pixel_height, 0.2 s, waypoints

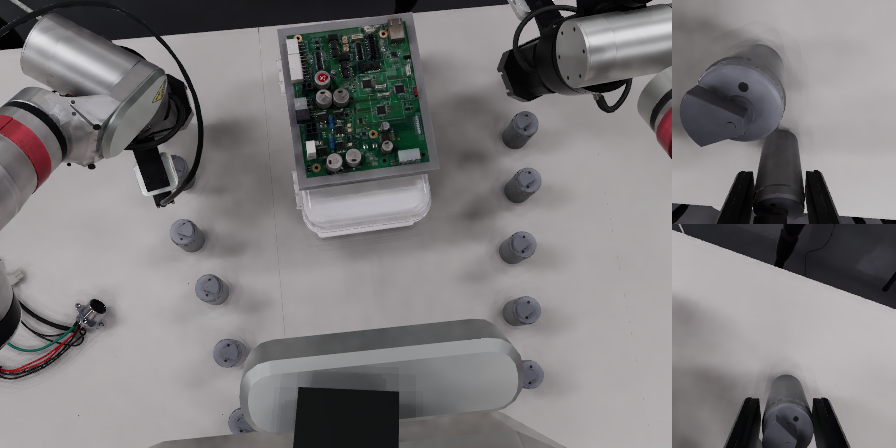R 250 887 368, -14 94 30, 90 0 43, 34. L -236 888 300, -4 99 13, -96 0 -29, 34. Camera 944, 0 98 18, 100 0 0

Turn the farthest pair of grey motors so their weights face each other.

R530068057500500500490 L152118057500518499489
